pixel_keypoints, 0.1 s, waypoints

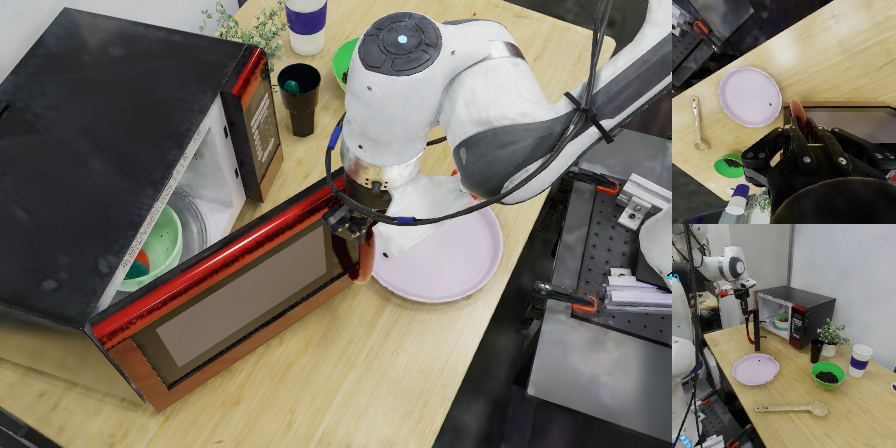R 41 6 862, -4 47 88, -82 49 -30, 23. Camera 972, 0 -54 -84

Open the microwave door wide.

R553467479546530478534542486
